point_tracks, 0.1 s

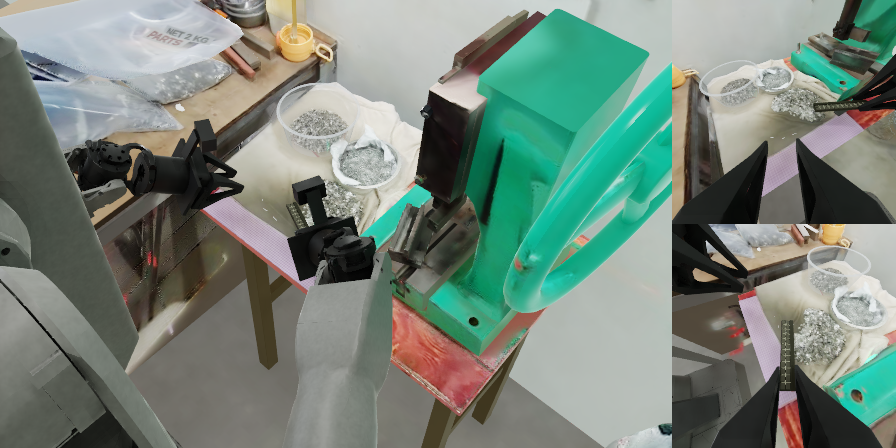R -41 20 1136, -32 -17 93, 91 -33 25, 18. L -166 -69 1179, 79 4 61, 36 77 -53, 33. Camera 1004, 1 -60 -80
0: (333.8, 253.2, 1.024)
1: (298.2, 241.2, 1.131)
2: (320.5, 233.1, 1.141)
10: (163.0, 174.8, 1.106)
11: (237.6, 193.4, 1.165)
12: (228.0, 169.1, 1.193)

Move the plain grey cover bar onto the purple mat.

0: (332.5, 265.0, 0.998)
1: (306.5, 246.9, 1.110)
2: (319.0, 243.6, 1.114)
10: (179.1, 179.3, 1.105)
11: (252.0, 205.1, 1.159)
12: (245.7, 179.4, 1.188)
